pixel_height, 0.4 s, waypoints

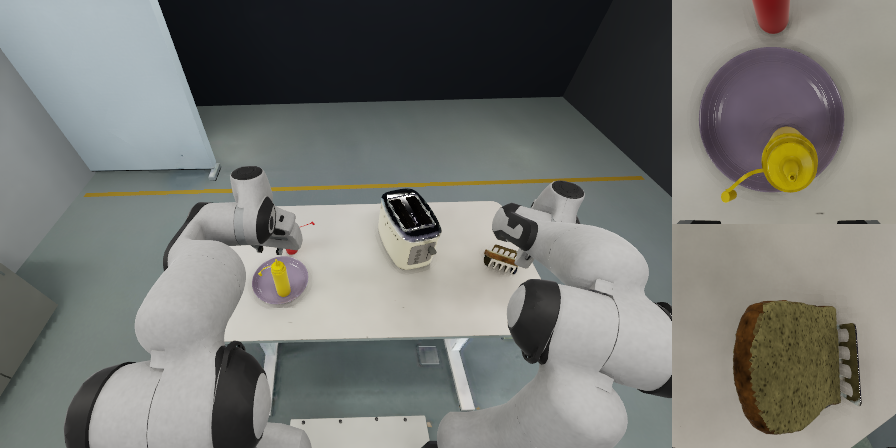R 571 788 616, 9 99 15, 50 -17 85, 78. L -206 717 562, 0 100 1, 99 0 -17, 44. Camera 961, -1 74 68, 100 2 0

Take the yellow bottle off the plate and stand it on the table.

R523247173500500500499 L276262175499500500499
